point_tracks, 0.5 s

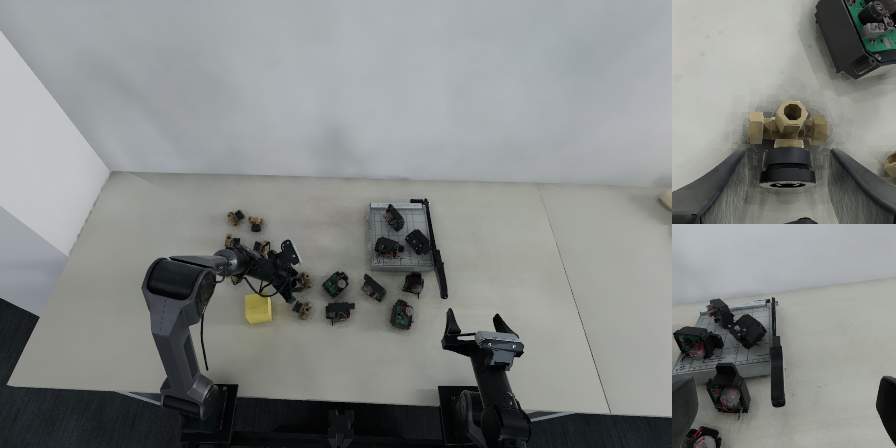R 304 207 803, 4 -65 76, 99 13 7, 99. L -110 160 1023, 51 35 79, 41 71 -58, 44. Camera 937, 0 -54 -84
0: (489.3, 370.1, 0.712)
1: (447.6, 314.8, 0.799)
2: (499.9, 321.1, 0.806)
10: (268.9, 270.5, 0.929)
11: (300.7, 290.4, 1.005)
12: (292.9, 272.2, 1.041)

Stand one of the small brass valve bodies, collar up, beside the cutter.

10: (267.9, 272.4, 0.930)
11: (299.5, 291.8, 1.007)
12: (291.6, 274.0, 1.043)
